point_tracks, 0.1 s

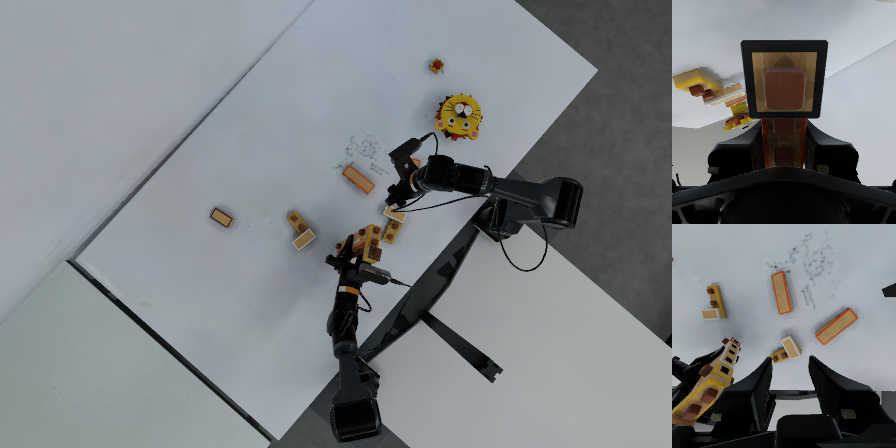R 162 -80 1181, -22 15 97, 79 -56 26, 47. L 54 48 1233, 17 -89 43, -88 -33 -35, 31. Camera 1340, 0 -4 -100
0: (418.5, 180.8, 1.065)
1: (390.1, 199.4, 1.172)
2: (410.1, 185.0, 1.190)
10: (349.6, 285.3, 1.182)
11: (348.2, 239.1, 1.224)
12: (365.0, 245.3, 1.242)

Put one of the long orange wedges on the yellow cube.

0: (399.7, 178.2, 1.088)
1: (377.6, 196.3, 1.200)
2: (396.8, 179.2, 1.212)
10: (349.6, 285.3, 1.182)
11: (353.3, 241.0, 1.230)
12: (359.8, 243.4, 1.237)
